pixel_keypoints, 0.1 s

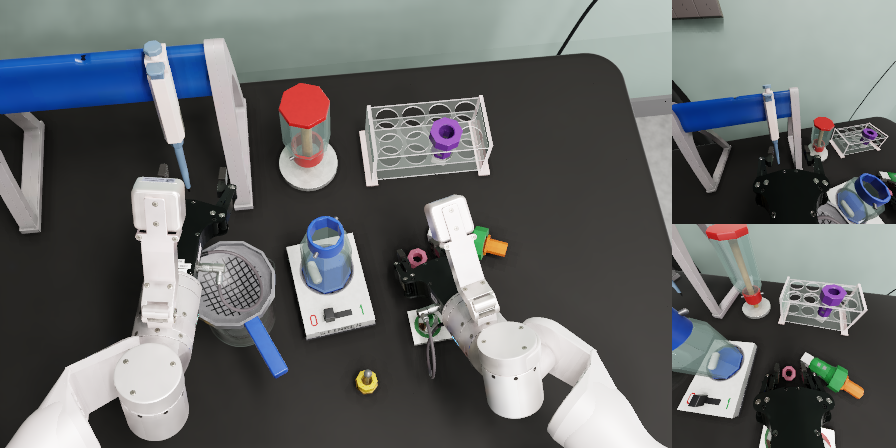R 109 40 1050, -28 -44 86, 94 -32 14, 38. L -157 -47 895, 3 -79 61, 100 5 1, 58. Camera 1007, 0 -39 -92

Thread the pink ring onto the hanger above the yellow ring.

R620620511561559510603538510 L339540526376402520302413517
